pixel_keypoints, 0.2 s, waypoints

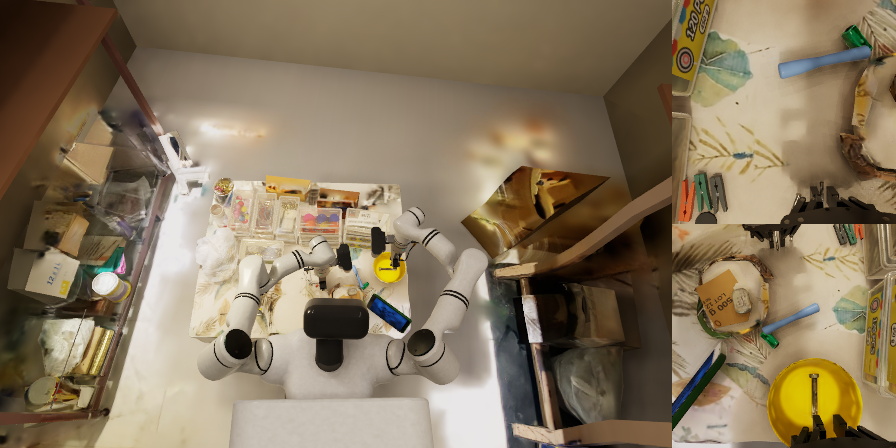R 208 135 1356, -2 45 89, 0 -89 45, 17. L -53 221 1409, -2 46 89, 13 88 -45, 13. Camera 1365, 2 -46 -89

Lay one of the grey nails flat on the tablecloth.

R562536500557564498556546502 L486571503487591504486583501
